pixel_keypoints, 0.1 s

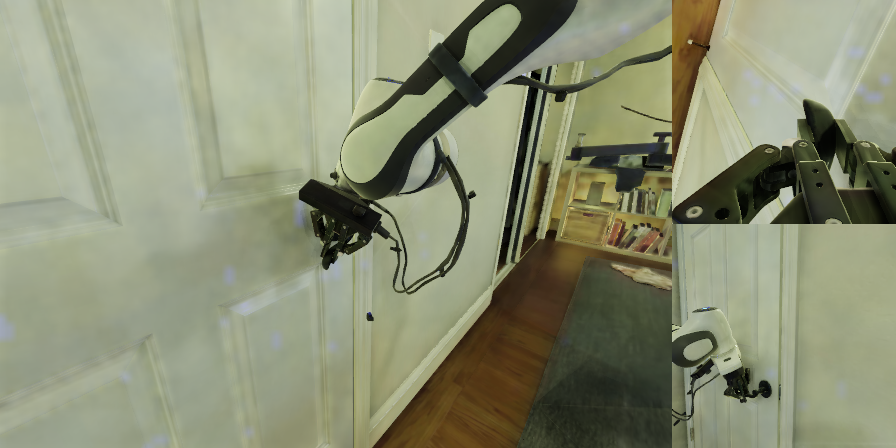R -13 64 593, -28 79 54, -85 -47 24, 21. Camera 343, -3 -95 -31

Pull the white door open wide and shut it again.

R508476518496548521488541511
